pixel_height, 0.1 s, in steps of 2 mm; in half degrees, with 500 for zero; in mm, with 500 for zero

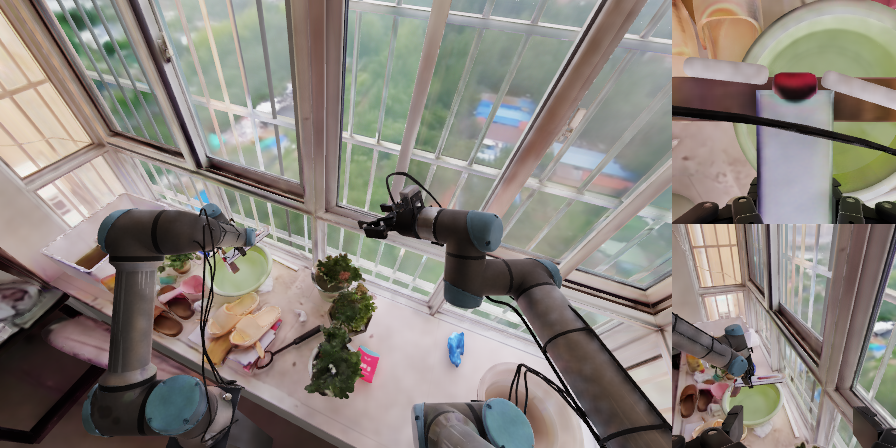R 111 549 533, -61 51 61, 71 0 71, 88. L -432 1122 832, 18 98 9, -67 6 74, 52. Camera 1431, 2 74 67, 100 -3 0

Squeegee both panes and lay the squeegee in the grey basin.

R370216441 L248247186501520507459
